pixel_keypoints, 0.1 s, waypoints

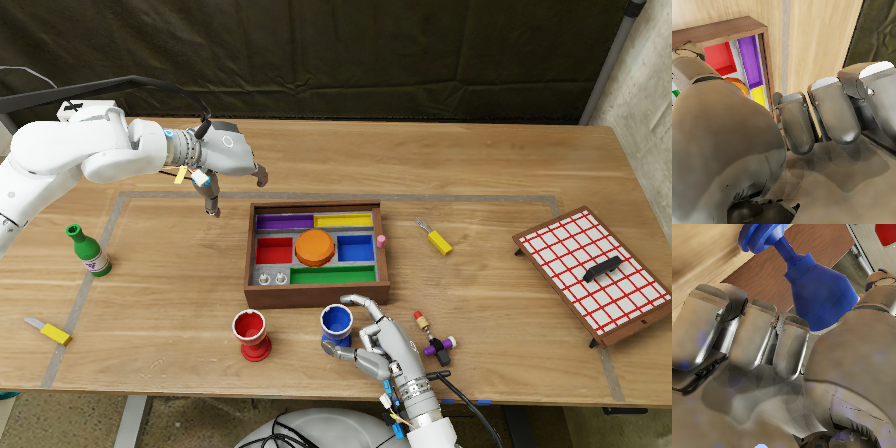R 3 181 871, -90 -12 42, -36 75 -56, 76, tips -74 -121 228, -72 -212 229, -31 -147 129, -10 -149 125, 9 -156 118. L -185 -55 882, -22 35 91, 71 -58 40, 85, tips -63 117 219, -64 218 219, -20 149 122, 1 151 118, 20 157 110. Camera 889, 0 -59 -80

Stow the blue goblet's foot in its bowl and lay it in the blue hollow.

R565674502507631490495674514t504489501i505511501l500500500 L401408500422430501373481499t500500500i500499500m500500500
